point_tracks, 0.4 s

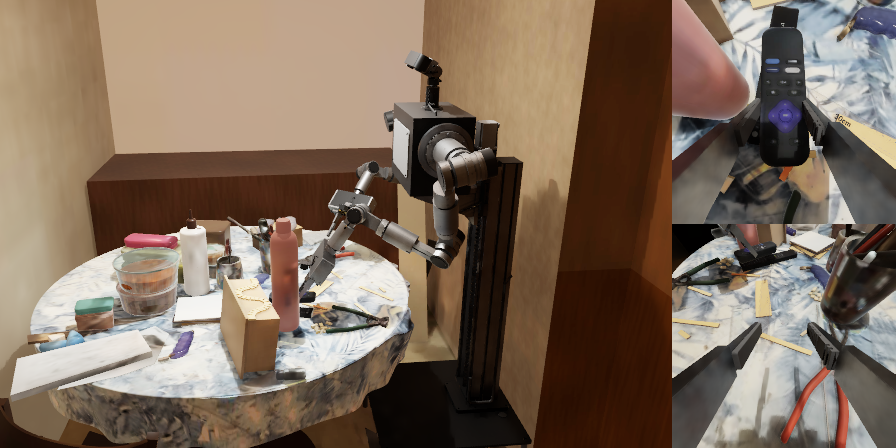R -2 38 2132, -45 81 -37, -81 -20 55, 48. L -113 216 1837, -55 78 30, 1 -35 94, 40. Camera 892, 0 -94 -34
0: (350.5, 207.8, 2.177)
1: (343.2, 236.8, 2.114)
2: (327.8, 232.8, 2.151)
10: (320.2, 264.8, 1.801)
11: (299.7, 290.1, 1.865)
12: (298.3, 299.1, 1.809)

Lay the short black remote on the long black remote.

10: (317.2, 271.2, 1.802)
11: (296.1, 299.6, 1.845)
12: (295.9, 302.7, 1.827)
